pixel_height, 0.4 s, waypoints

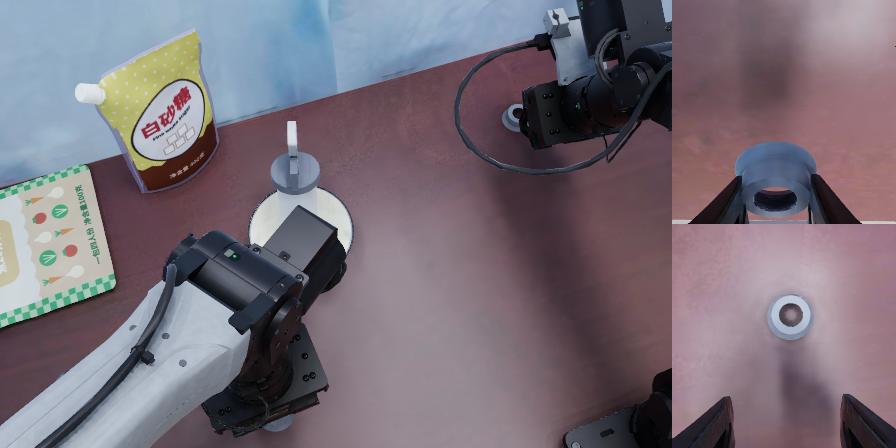R 253 624 425, -11 89 44, 97 1 23, 55. L -60 624 91, 5 98 -18, 93 2 38, 31. Camera 710, 0 91 42, 100 0 0

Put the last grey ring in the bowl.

R548109094504499501501 L275406090502500499490
